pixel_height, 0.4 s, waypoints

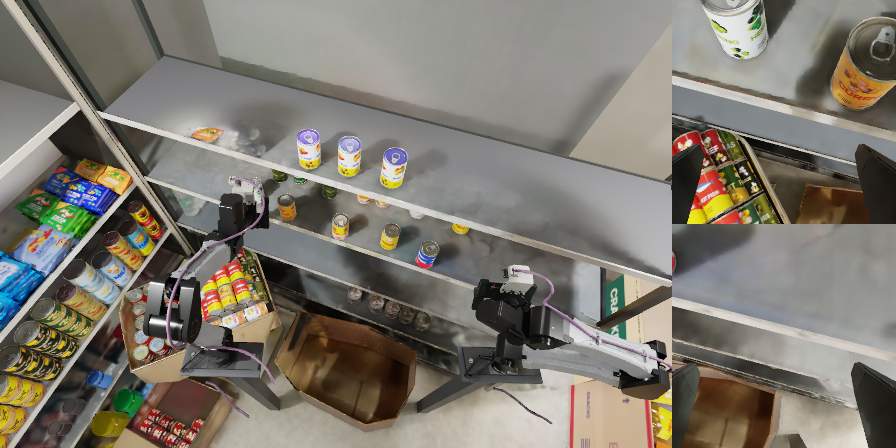R 435 952 389, 10 43 90, 99 0 -11, 87. L -265 954 662, 9 44 89, 99 1 -11, 86. Camera 1100, 0 84 54, 100 0 0

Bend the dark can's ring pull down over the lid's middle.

R492291149500500500500 L253212144500500500501
